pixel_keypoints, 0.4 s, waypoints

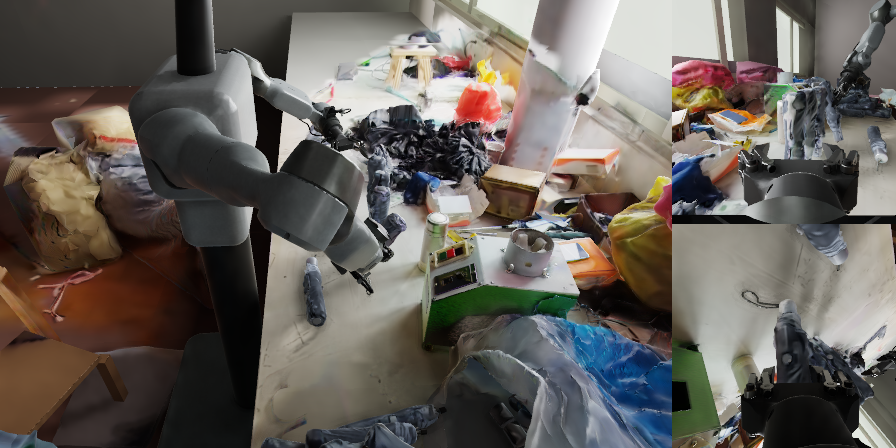R 117 50 1136, 26 3 97, -65 -74 20, 54. L 70 -213 1456, 45 65 -61, -89 27 -37, 83. Camera 864, 1 -81 -59

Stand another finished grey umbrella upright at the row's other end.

R539519512551526515540517509 L504377500506411499535401501
